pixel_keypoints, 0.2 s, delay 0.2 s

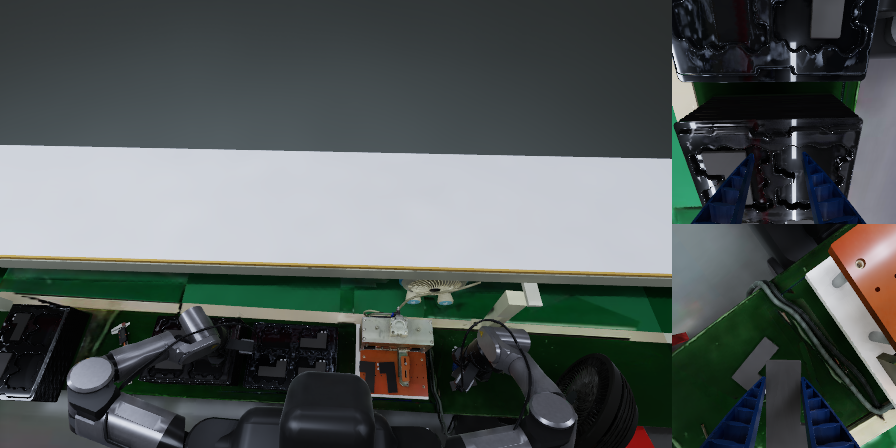R 413 493 1141, -15 66 74, -78 -53 32, 31. L -373 427 1157, 0 49 87, -5 87 -49, 44. Camera 1374, -1 -49 -87

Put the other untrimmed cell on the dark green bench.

R630686585621711581611701575 L380678500389704498393671502
